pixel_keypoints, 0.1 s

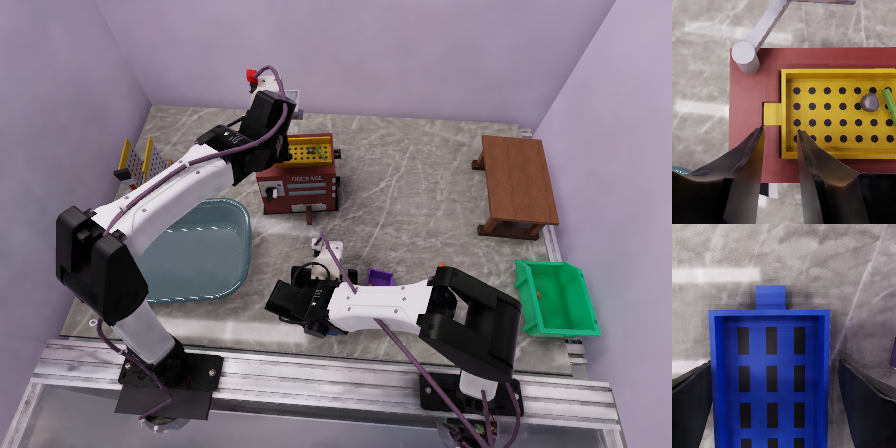R -22 159 860, 6 -23 97, 100 5 -5, 85. L -133 -167 819, -5 -43 90, 100 -5 3, 22. Camera 849, 1 -50 -87

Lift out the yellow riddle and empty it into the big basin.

R484642499464601498513606500 L432407500447383500429384500
